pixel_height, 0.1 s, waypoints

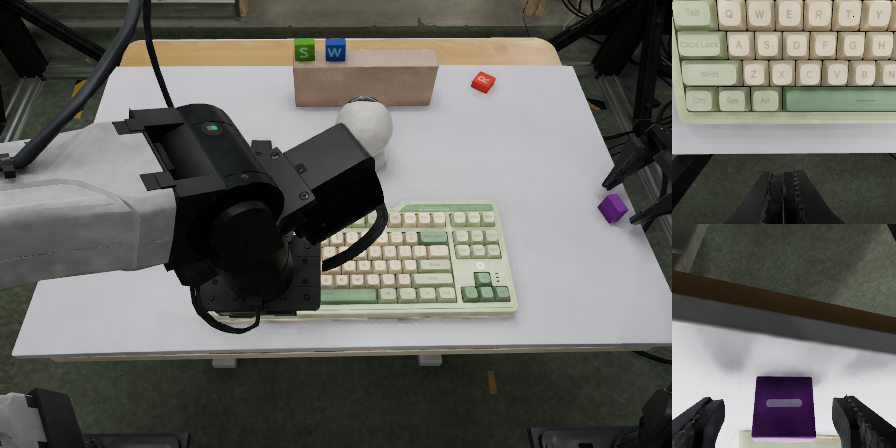R 405 521 378, -49 87 -12, 28 2 -96, 51. L -60 449 202, 0 98 20, 100 0 1, 0. Camera 550, 1 84 54, 100 -1 0

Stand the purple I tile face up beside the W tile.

R623202027497500502499 L271294100500499500500
